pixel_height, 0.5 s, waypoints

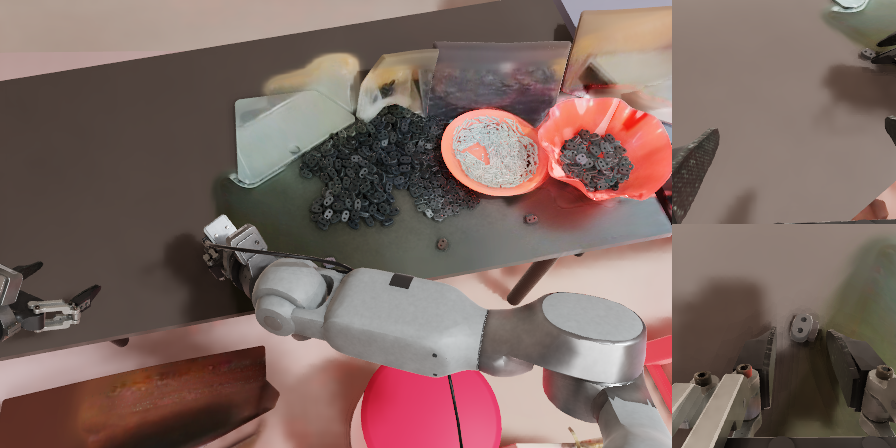R -242 838 394, -50 65 57, 75 0 66, 36. L -428 733 289, 28 64 72, 93 0 -37, 99. Camera 855, -3 89 45, 100 4 0

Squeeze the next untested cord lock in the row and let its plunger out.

R214237010500500500497 L072275122500500500501
